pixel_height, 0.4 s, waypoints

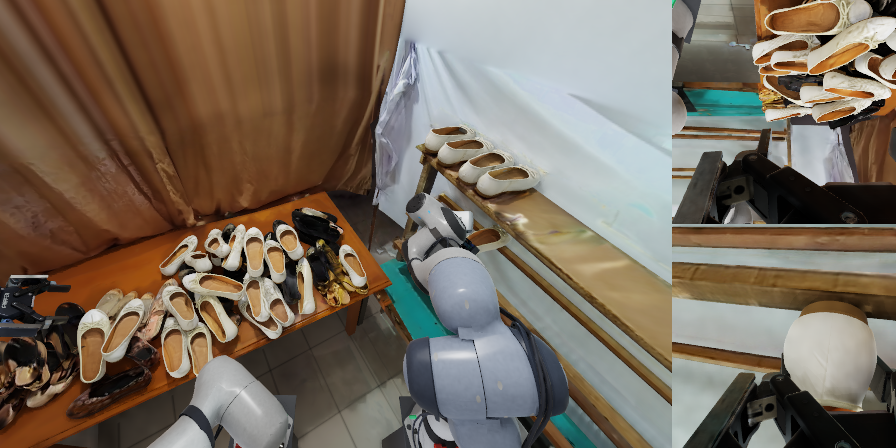R 490 749 595, 73 68 8, -32 23 92, 58. L -623 627 304, 61 71 36, -51 0 86, 88. Camera 1092, 2 73 68, 100 -3 0

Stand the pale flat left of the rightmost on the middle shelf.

R469247343499500500467
